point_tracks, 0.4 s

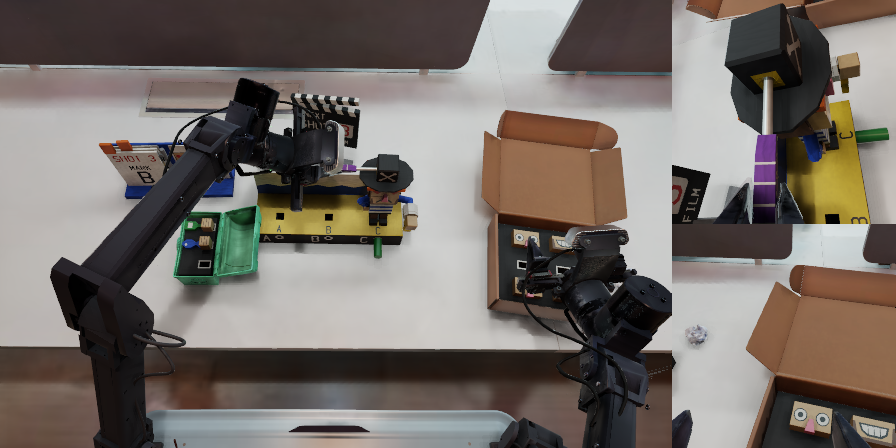R 346 31 733, -9 -67 74, 100 -5 7, 69. L -2 -96 781, 77 11 62, -2 99 -15, 10. Camera 876, 1 -46 -89
0: (590.4, 303.8, 0.645)
1: (526.1, 245.3, 0.730)
2: (579.7, 242.1, 0.737)
10: (274.2, 152.8, 0.707)
11: (334.6, 175.9, 0.779)
12: (335.0, 158.8, 0.784)

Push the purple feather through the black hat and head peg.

0: (590.3, 303.9, 0.645)
1: (525.7, 245.3, 0.730)
2: (580.0, 242.1, 0.737)
10: (281.9, 153.5, 0.707)
11: (341.5, 174.8, 0.780)
12: (341.8, 161.1, 0.784)
